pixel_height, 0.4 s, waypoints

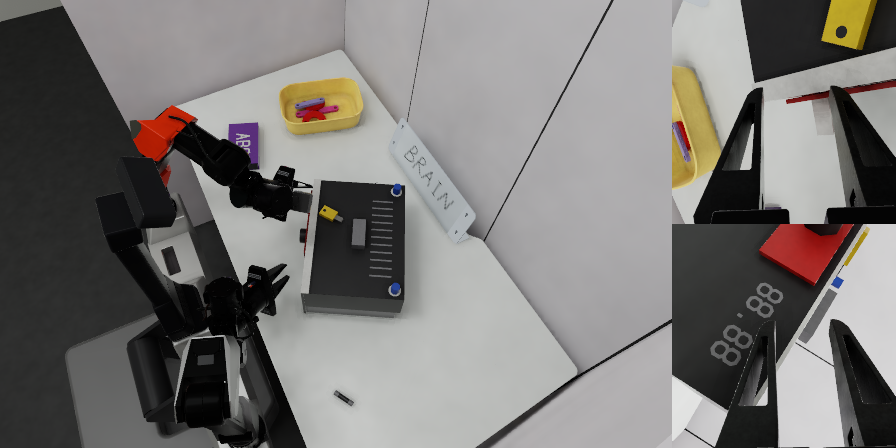R -118 1018 465, 53 39 75, -14 -84 53, 26. L -76 967 645, 66 65 37, -19 63 -75, 33. Camera 1157, 0 86 51, 100 0 0

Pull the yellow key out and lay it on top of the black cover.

R283275138500500500501 L301191196499500499501
